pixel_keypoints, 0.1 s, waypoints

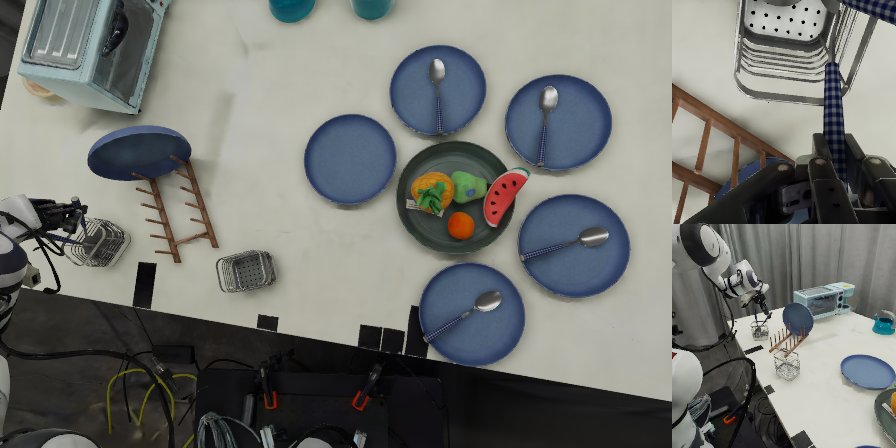R -571 -33 898, 20 -23 95, -92 -39 10, 15. Camera 926, -15 -12 -98

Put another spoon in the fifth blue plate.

R169450413230442426222436425
